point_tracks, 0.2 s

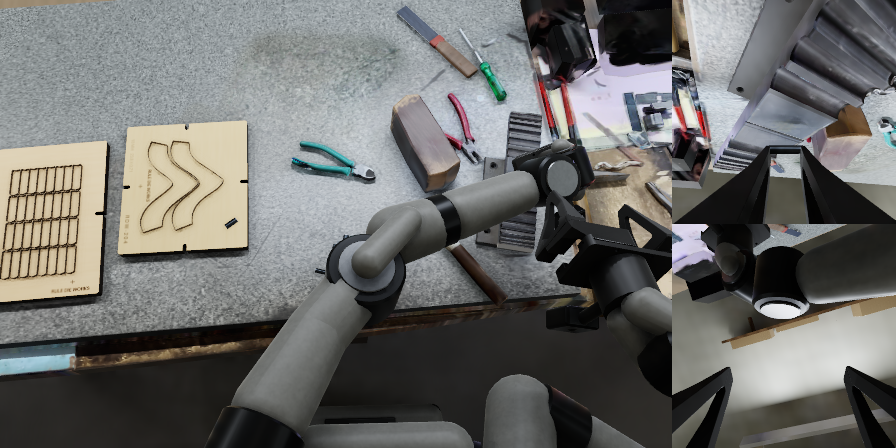R 283 -17 693, -3 -73 68, -96 -16 -22, 89. L 311 -85 1027, -15 -1 99, -93 35 -14, 23. Camera 1068, -2 -37 -93
0: (628.2, 295.7, 0.611)
1: (632.3, 216.6, 0.704)
2: (546.7, 200.2, 0.681)
10: (561.7, 166.7, 0.908)
11: (513.4, 177.0, 1.024)
12: (536.3, 168.2, 1.030)

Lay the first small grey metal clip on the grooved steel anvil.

10: (563.7, 168.7, 0.912)
11: (521.1, 175.2, 1.029)
12: (531.9, 171.2, 1.032)
